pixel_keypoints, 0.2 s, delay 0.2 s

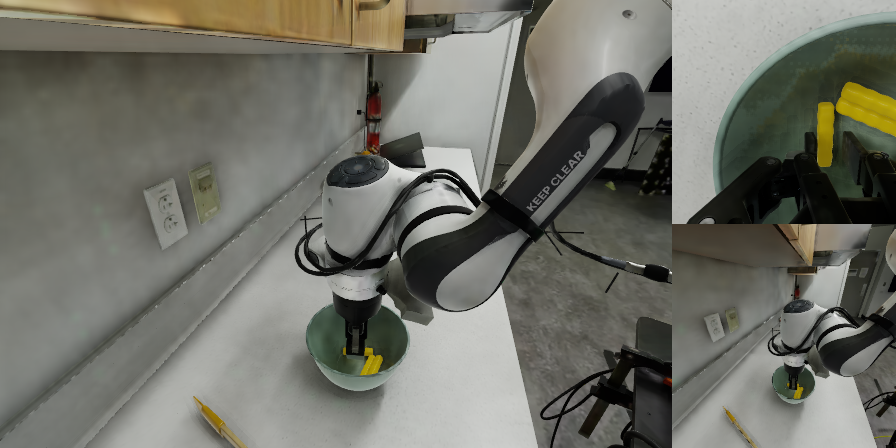R 36 212 572, 4 80 61, -9 61 -79, 21. Camera 484, -1 -89 -45

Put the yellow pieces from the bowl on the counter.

R523614498522668494522696501
